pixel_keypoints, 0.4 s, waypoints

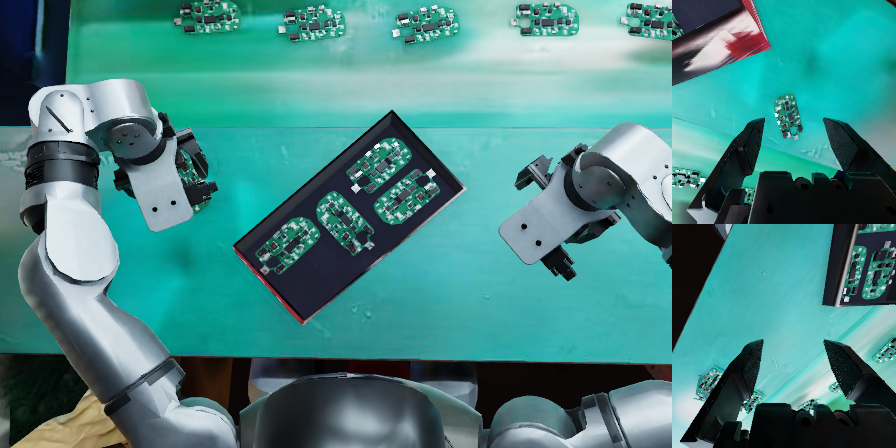R 227 -14 712, -9 19 98, -64 -76 9, 65. L -194 -43 781, 6 34 94, -93 36 -7, 64. Camera 849, -4 -8 -100

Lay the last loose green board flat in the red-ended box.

R759440500734527500680434500 L302391557318476552373412548
